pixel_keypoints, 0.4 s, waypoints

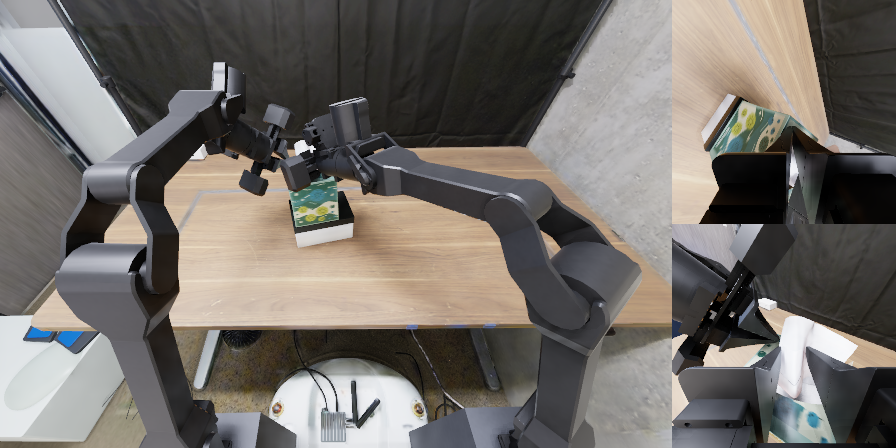R -64 -148 566, -60 -27 76, 77 -47 44, 24. L -118 -150 595, 41 6 91, 40 -91 -12, 0. Camera 545, -1 -69 -73

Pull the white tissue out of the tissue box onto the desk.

R515364373473360397482356379 L416380507452402506449414505
